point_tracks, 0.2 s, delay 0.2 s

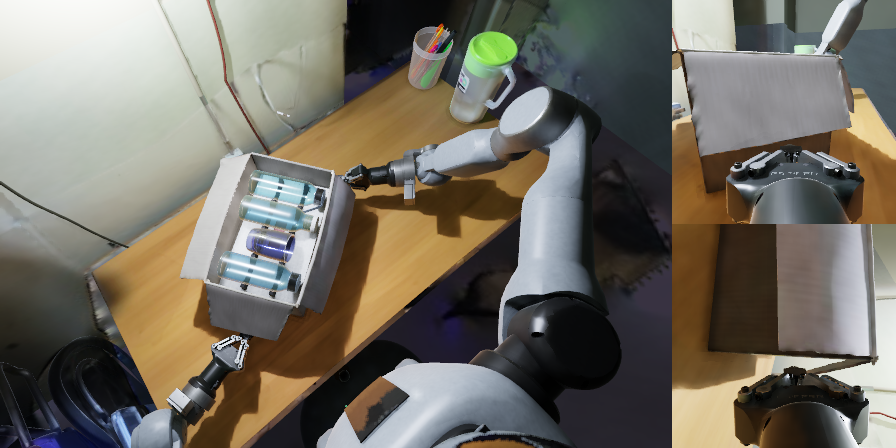R -27 -117 973, -98 9 19, -21 -37 -90, 0. L -194 240 858, 55 -67 51, 83 52 -21, 0. Camera 963, 0 -39 -92
0: (369.0, 177.1, 0.950)
1: (327.1, 183.9, 0.982)
2: (325.4, 180.4, 0.964)
10: (222.9, 363.8, 0.797)
11: (260.7, 323.9, 0.856)
12: (254.3, 319.2, 0.861)

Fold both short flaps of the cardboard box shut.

0: (369.5, 165.4, 0.945)
1: (327.5, 172.8, 0.978)
2: (325.7, 169.1, 0.960)
10: (213.3, 378.6, 0.758)
11: (253.7, 335.7, 0.817)
12: (247.1, 330.7, 0.822)
